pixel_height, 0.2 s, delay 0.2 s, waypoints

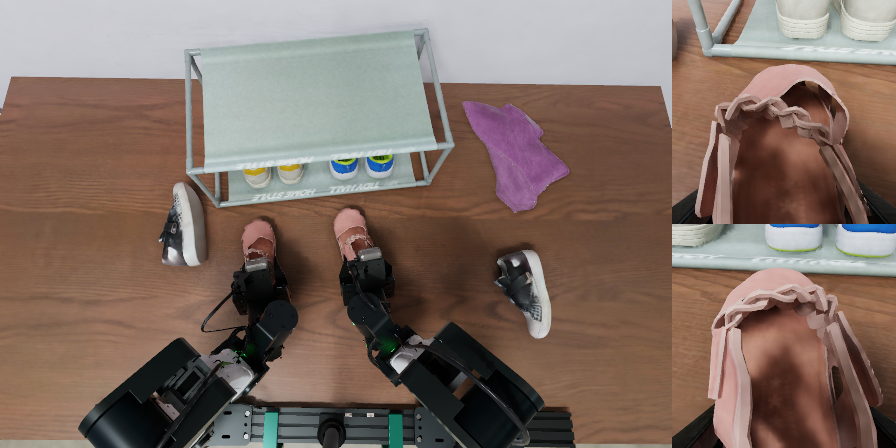R 58 820 169, -17 42 89, 98 0 19, 58. L -145 814 151, -16 41 90, 98 -1 18, 58. Camera 848, 1 96 28, 100 -1 0

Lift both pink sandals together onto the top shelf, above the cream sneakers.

R358253060502499500485 L260263060496500504485
